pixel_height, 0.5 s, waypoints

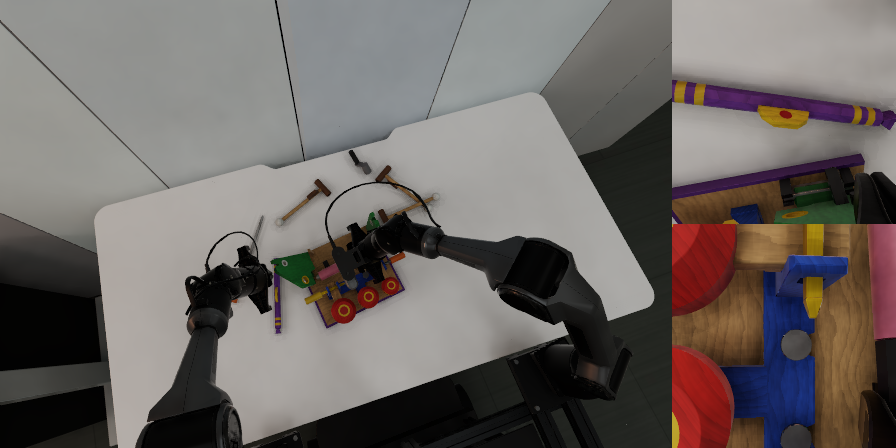R 43 867 187, -36 93 -1, -44 -16 88, 23. L -156 822 138, 19 95 24, -38 -15 91, 0. Camera 916, 0 95 31, 100 0 0

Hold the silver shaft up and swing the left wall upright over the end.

R353258053496500508477 L267277094
